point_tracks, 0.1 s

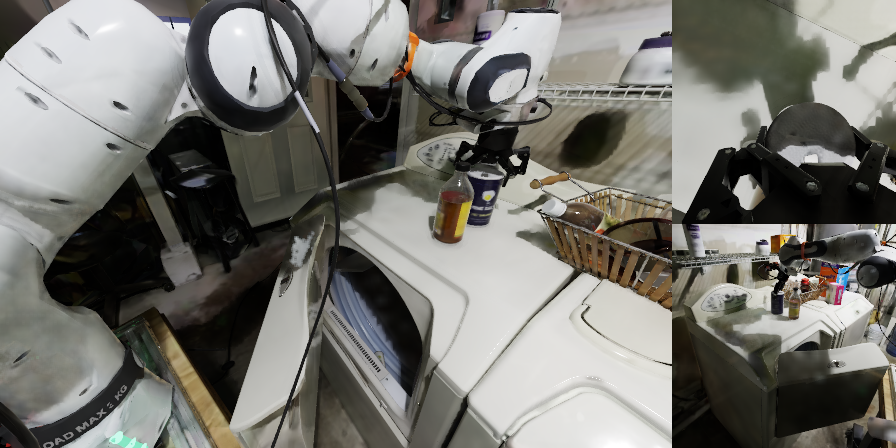R 380 -107 628, 19 67 72, 85 25 -46, 88. Camera 356, -4 -85 -52
0: (495.8, 140.2, 0.542)
1: (460.0, 179.2, 0.653)
2: (507.5, 186.5, 0.603)

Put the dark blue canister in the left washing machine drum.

0: (495.7, 140.3, 0.542)
1: (460.8, 179.4, 0.652)
2: (506.4, 186.5, 0.604)
